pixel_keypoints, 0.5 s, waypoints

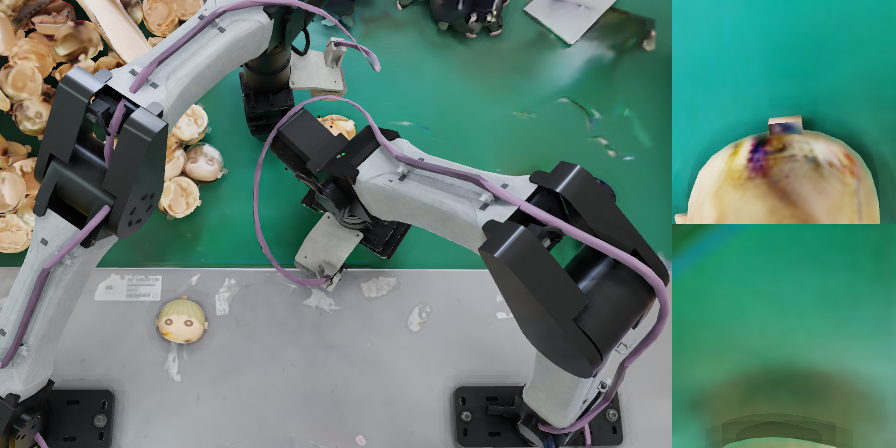R 29 -10 896, 6 13 99, -84 -53 12, 75. L -91 -161 936, -6 28 96, 18 95 -27, 68. Camera 849, 6 -28 -96

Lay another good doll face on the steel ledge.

R523463508558513507494453507 L431232457438352462428257464
